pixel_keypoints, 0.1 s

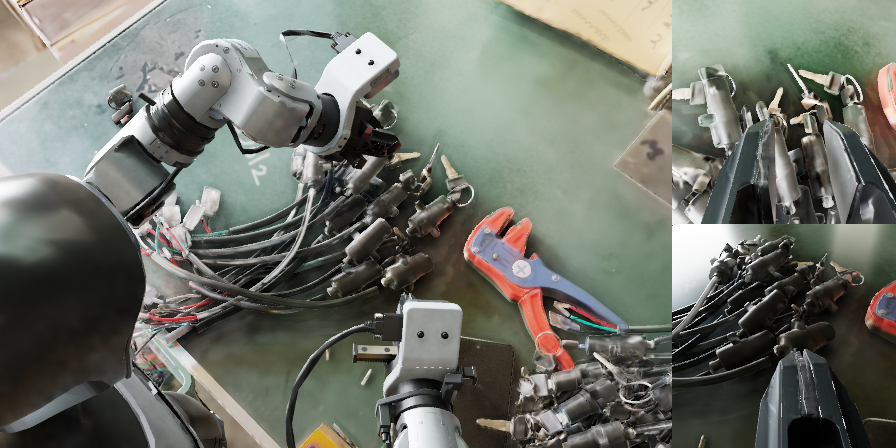R 69 77 732, -3 -67 74, 100 4 8, 0. L 50 -92 795, 63 5 77, 58 63 -51, 27. Camera 758, 0 -45 -90

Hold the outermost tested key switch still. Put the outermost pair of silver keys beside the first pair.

R585778500561619500582620500 L509377494585415508551366504
